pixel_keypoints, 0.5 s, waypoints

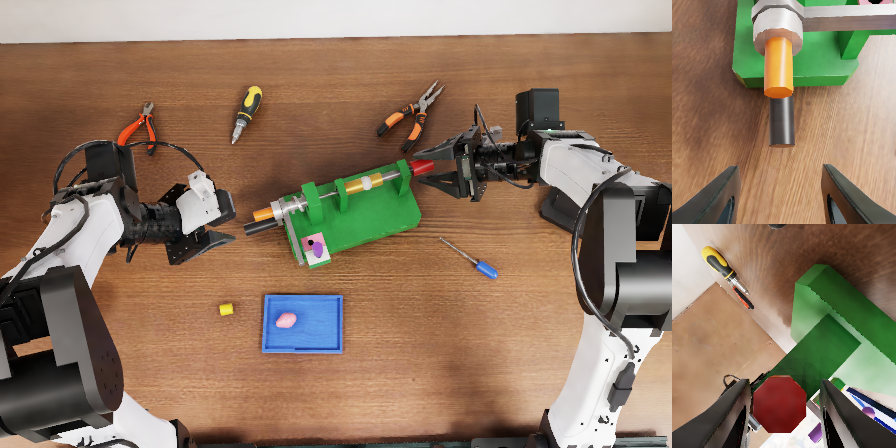R 141 -91 893, -88 1 47, 22 89 40, 38. L -172 5 859, 66 4 75, 31 89 -32, 42. Camera 883, -1 -36 -93

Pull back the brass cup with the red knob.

R663407500585386498590440501 L352466431419507454407446451
